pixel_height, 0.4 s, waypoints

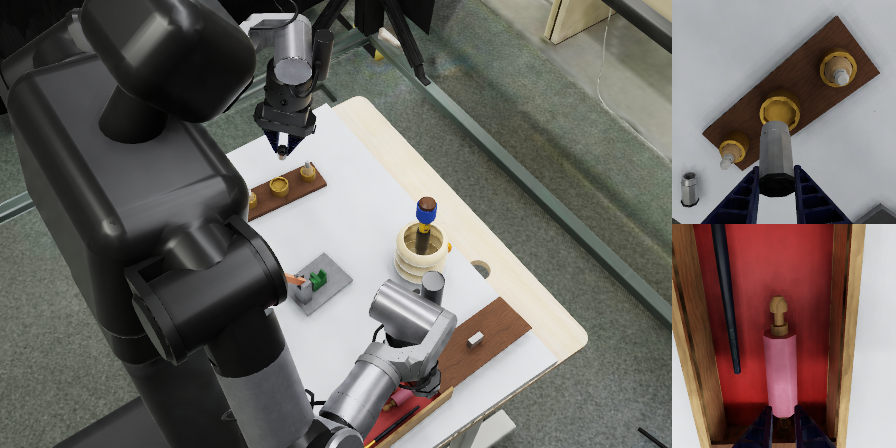R 132 1309 548, 0 100 0, -61 0 79, 15. L -110 1228 1024, -11 99 3, 98 12 -18, 23. Camera 1369, 0 83 56, 100 0 0

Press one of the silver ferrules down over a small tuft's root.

R409382061500500500499 L262158146481581516477
